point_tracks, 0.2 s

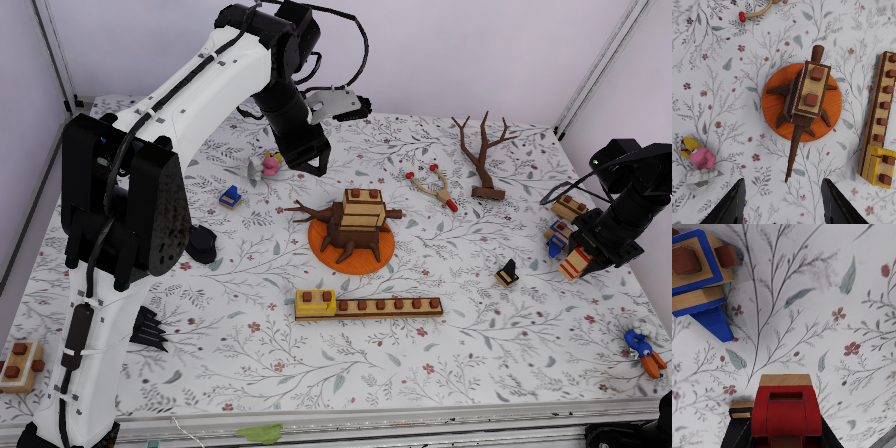R 435 72 834, -14 62 77, 48 72 -49, 31. L -34 -104 736, 31 46 83, 32 77 -55, 53. Camera 699, 15 -62 -77
0: (620.7, 222.6, 0.741)
1: (568.9, 253.6, 0.846)
2: (590.1, 275.5, 0.821)
10: (283.9, 106.9, 0.636)
11: (321.3, 174.6, 0.716)
12: (307.4, 142.2, 0.756)

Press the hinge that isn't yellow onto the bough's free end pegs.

0: (613.0, 213.3, 0.733)
1: (562.2, 249.4, 0.832)
2: (581.0, 263.6, 0.818)
10: (282.2, 104.1, 0.632)
11: (321.0, 171.3, 0.713)
12: (306.7, 138.8, 0.752)
